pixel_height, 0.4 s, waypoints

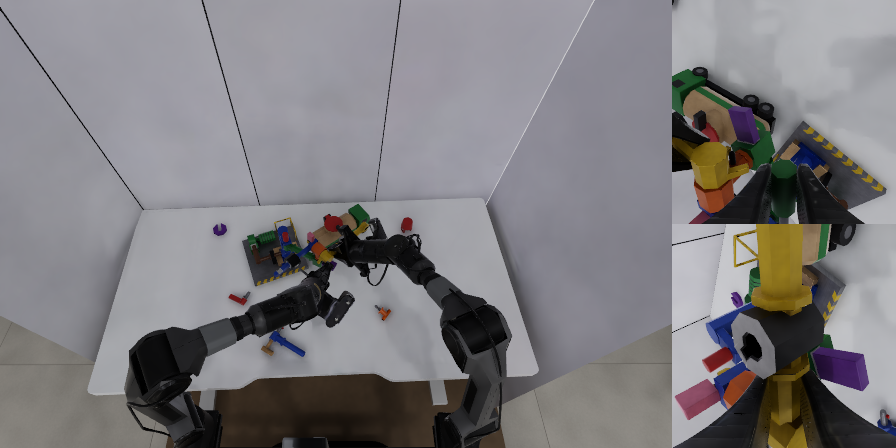R -4 880 508, -68 63 37, 41 75 -52, 16. L -51 868 406, 9 82 57, -58 51 -64, 14. Camera 1071, 0 83 56, 100 1 0

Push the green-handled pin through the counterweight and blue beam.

R336251191500500500484 L316284202510506488497
